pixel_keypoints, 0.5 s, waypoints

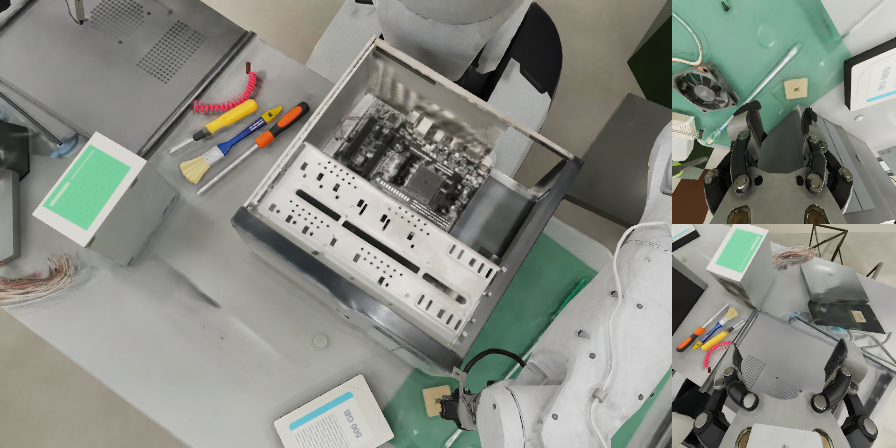R -416 -279 767, -8 92 38, -99 -11 6, 120. L 179 245 751, -4 23 97, -100 3 -5, 51. Camera 862, 0 -25 -97

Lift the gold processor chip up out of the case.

L628788531582769529632760527
